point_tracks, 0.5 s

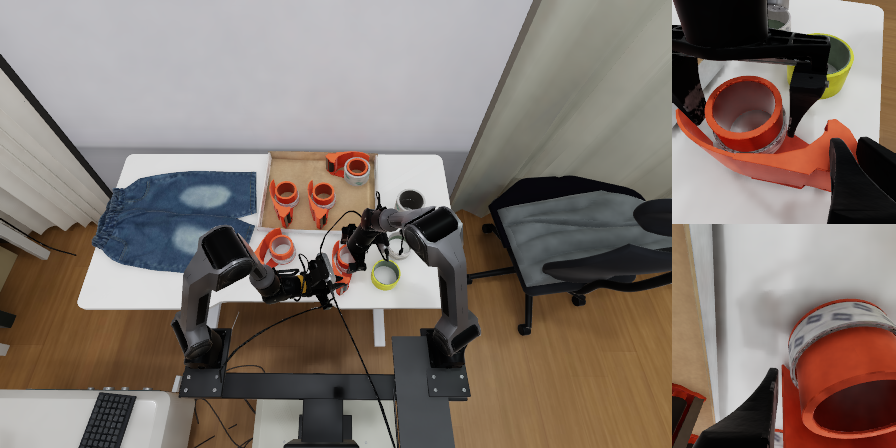R 38 101 1104, -31 50 81, 17 86 -48, 95. L 10 169 1017, 77 4 64, 34 83 -45, 12. Camera 1061, 1 -48 -88
0: (362.2, 238.0, 1.007)
1: (344.8, 239.9, 1.131)
2: (351.6, 273.0, 1.076)
10: (305.3, 285.3, 0.940)
11: (341.2, 287.2, 1.010)
12: (337.4, 277.3, 1.024)

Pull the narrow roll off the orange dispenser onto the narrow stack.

0: (362.5, 240.9, 1.018)
1: (345.4, 242.3, 1.142)
2: (352.5, 275.1, 1.088)
10: (305.8, 285.1, 0.939)
11: (340.9, 287.8, 1.011)
12: (337.3, 277.9, 1.025)
